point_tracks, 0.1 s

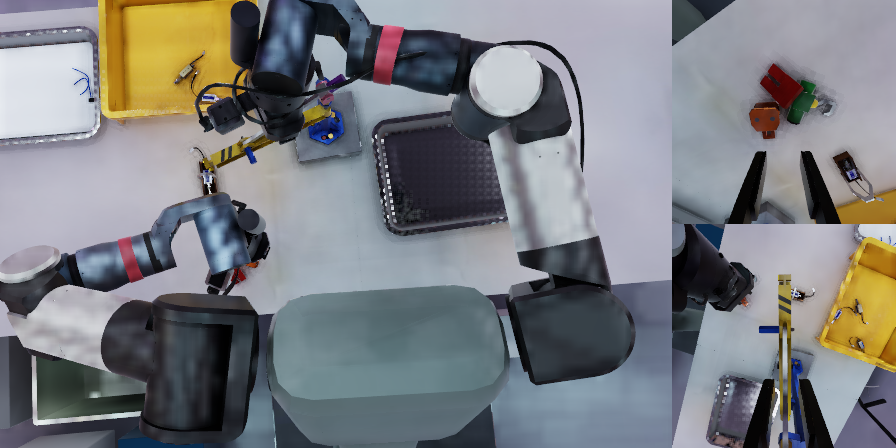R -109 -175 875, -20 20 96, -43 -90 10, 22. L -192 33 1076, -3 8 100, -92 -40 1, 33. Camera 1138, 0 -11 -99
0: (277.4, 87.1, 0.760)
1: (276.0, 130.4, 0.873)
2: (265.6, 108.3, 0.877)
10: (233.1, 236.8, 0.956)
11: (231.1, 235.1, 1.076)
12: (254.6, 245.3, 1.076)

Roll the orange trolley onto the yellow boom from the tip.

0: (277.6, 87.0, 0.760)
1: (276.3, 130.6, 0.873)
2: (265.7, 108.2, 0.877)
10: (240.3, 240.2, 0.957)
11: (238.8, 241.0, 1.077)
12: (262.6, 249.5, 1.075)
